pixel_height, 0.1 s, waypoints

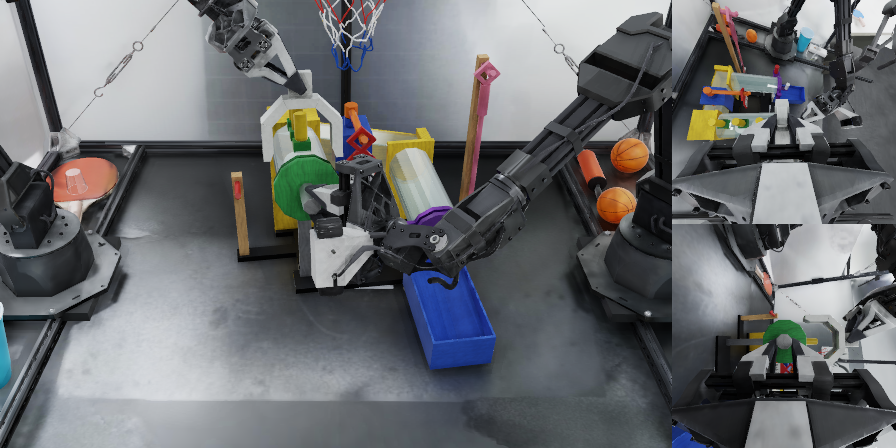R -31 504 743, -69 16 71, -2 -98 20, 22. L -50 378 822, 71 70 -5, 14 -20 -97, 16. Camera 729, 0 59 81, 100 0 0

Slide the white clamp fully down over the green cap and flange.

R313201224499500500493 L296090345499501498484
